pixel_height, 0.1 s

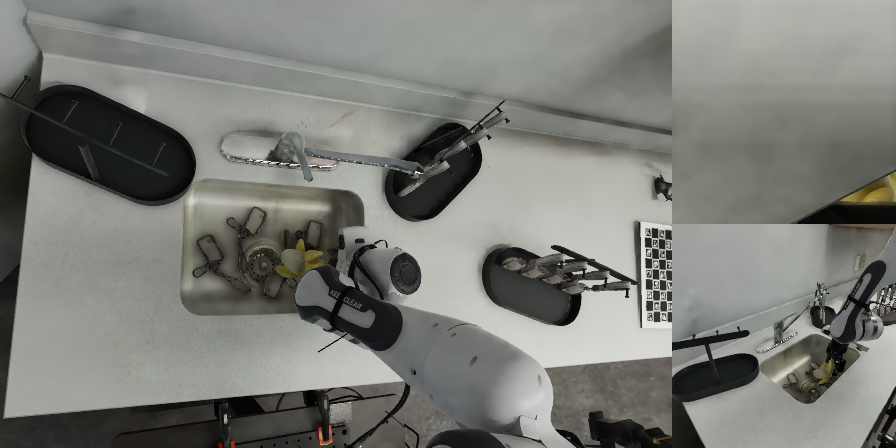R 327 971 70, -11 99 9, -62 0 -79, 88. Camera 1018, 35 92 17, 93 -36 0

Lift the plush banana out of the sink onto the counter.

R319268049500499500460
